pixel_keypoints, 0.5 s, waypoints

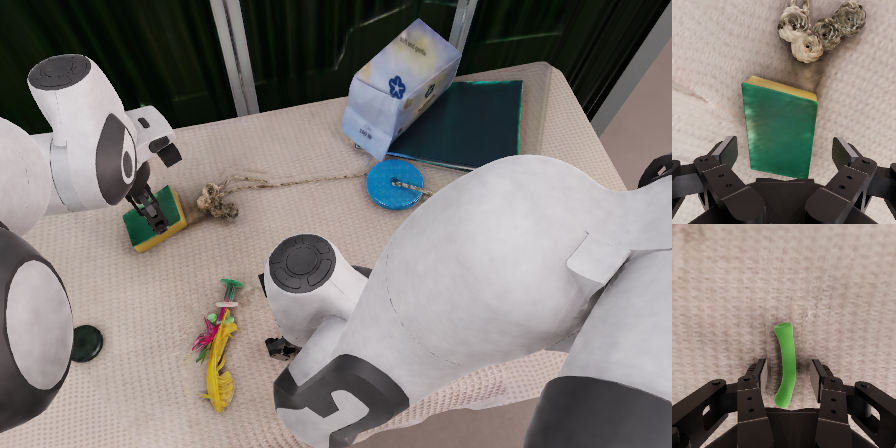R -33 188 838, 0 46 89, 93 -34 17, 39. L -315 -24 907, 0 46 89, 62 70 -36, 85. Camera 851, 0 -46 -89

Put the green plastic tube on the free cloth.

R475646501473684505484677497 L288415502328507501297444502
